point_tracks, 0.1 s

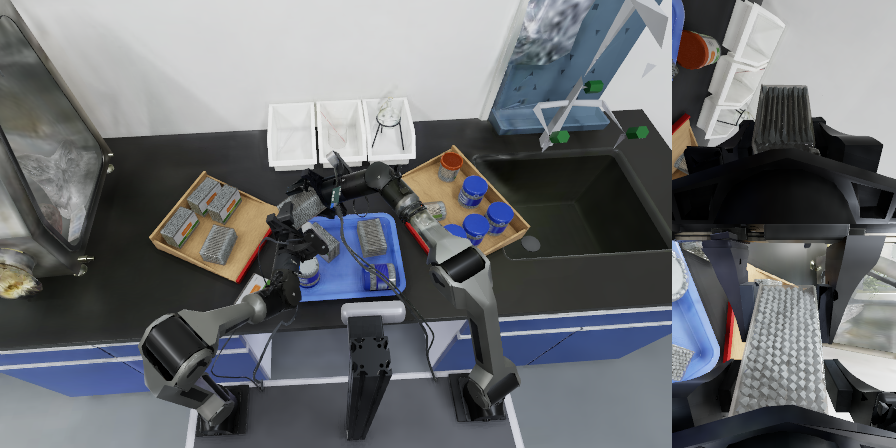R -83 -56 987, -83 20 51, -53 -55 -65, 70. L -98 -21 966, 6 -78 62, -48 -56 -67, 46. Camera 1032, -1 -55 -83
0: (343.6, 188.9, 0.925)
1: (312.5, 211.4, 1.016)
2: (290.9, 189.6, 0.958)
10: (288.1, 257.1, 0.892)
11: (287.2, 206.9, 0.944)
12: (302.4, 222.9, 0.988)

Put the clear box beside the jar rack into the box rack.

0: (345.5, 187.3, 0.919)
1: (314.0, 209.4, 1.011)
2: (292.1, 187.1, 0.951)
10: (284.6, 256.6, 0.895)
11: (283.6, 209.6, 0.956)
12: (295.4, 221.1, 0.987)
